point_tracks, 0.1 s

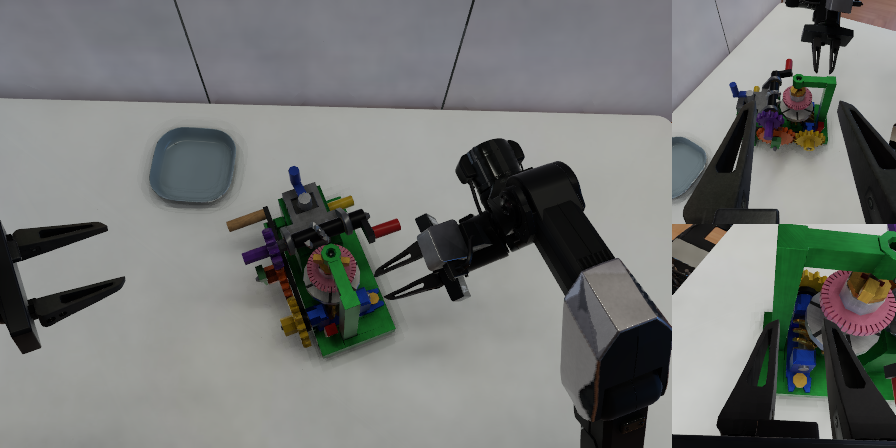R 67 71 752, -85 43 30, -37 -89 26, 28. L -209 30 542, 87 -28 41, 43 84 -34, 53. Camera 894, 0 -38 -93
0: (480.3, 240.5, 0.717)
1: (398.0, 300.3, 0.746)
2: (382.8, 264.4, 0.759)
10: (-54.1, 304.2, 0.493)
11: (111.7, 294.2, 0.530)
12: (86.8, 223.9, 0.554)

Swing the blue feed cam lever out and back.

0: (495.0, 226.5, 0.718)
1: (409.8, 282.7, 0.752)
2: (395.1, 244.7, 0.760)
10: (-18.6, 291.6, 0.516)
11: (136.3, 279.7, 0.558)
12: (114.0, 221.3, 0.580)
